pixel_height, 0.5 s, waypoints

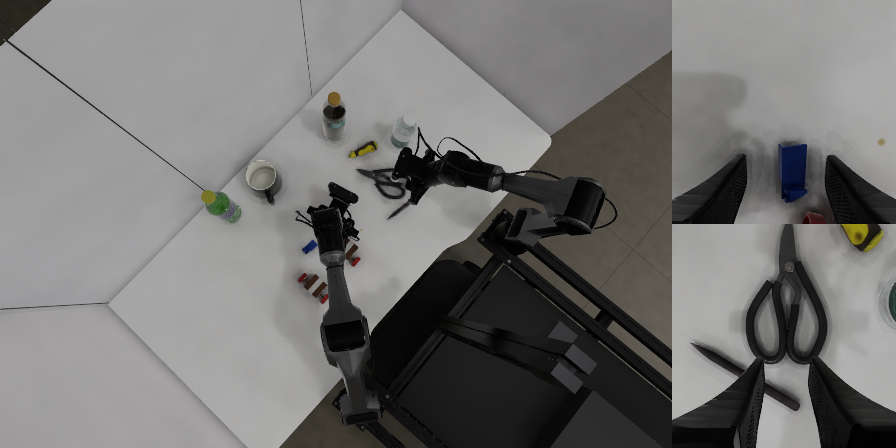R 190 1147 281, -31 95 11, 35 0 94, 29. L -2 1210 180, 8 99 14, 88 -1 -47, 54. Camera 1233, 0 99 14, 100 0 0

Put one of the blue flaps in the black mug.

R408180086500500500499 L337221012499501500499
